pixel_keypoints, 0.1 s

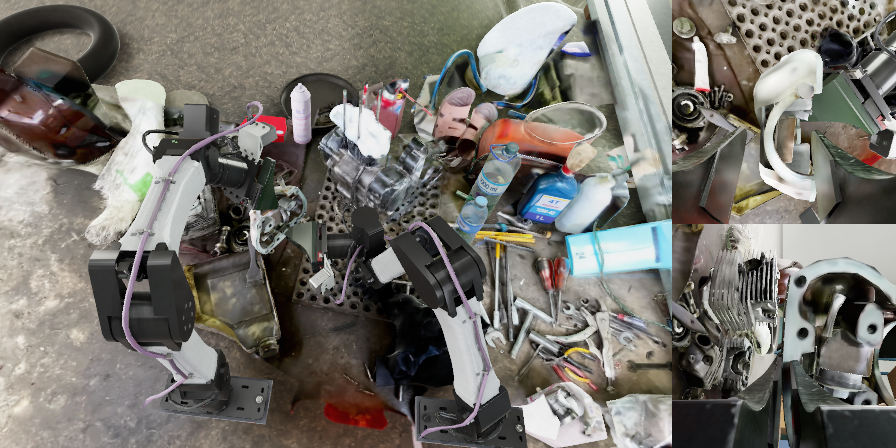R -109 23 926, -100 4 1, -3 -52 -86, 6. L -147 -56 859, 58 6 81, 73 41 -55, 54. Camera 1012, 2 -52 -85

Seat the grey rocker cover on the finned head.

R505512500452519497451512503 L388456519442476523422458517
